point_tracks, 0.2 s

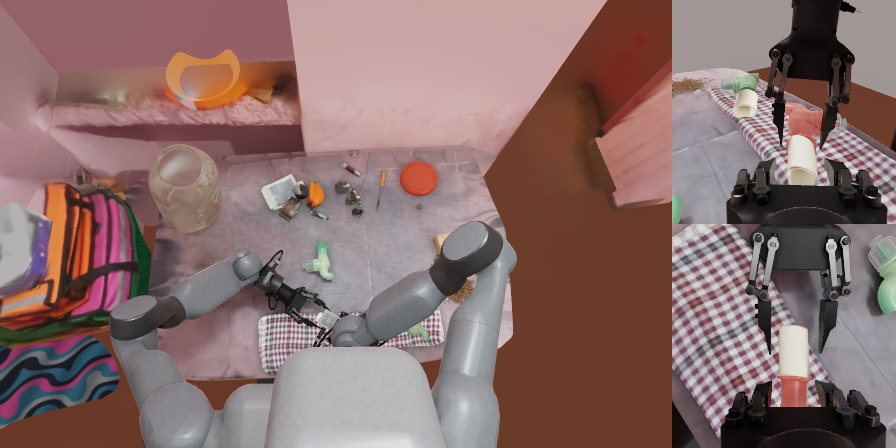R 1 308 1297, -13 17 98, 49 -84 21, 51. L -38 285 1305, 79 56 23, -49 81 -31, 57. Camera 1355, 1 -36 -93
0: (341.9, 329.7, 1.180)
1: (330.3, 337.6, 1.289)
2: (341.9, 316.5, 1.304)
10: (290.8, 297.6, 1.278)
11: (317.0, 329.9, 1.293)
12: (329.7, 307.4, 1.317)

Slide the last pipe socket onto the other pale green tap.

0: (342.3, 329.8, 1.180)
1: (330.8, 338.0, 1.289)
2: (342.5, 316.6, 1.304)
10: (289.8, 297.5, 1.277)
11: (315.8, 330.0, 1.293)
12: (328.7, 307.2, 1.318)
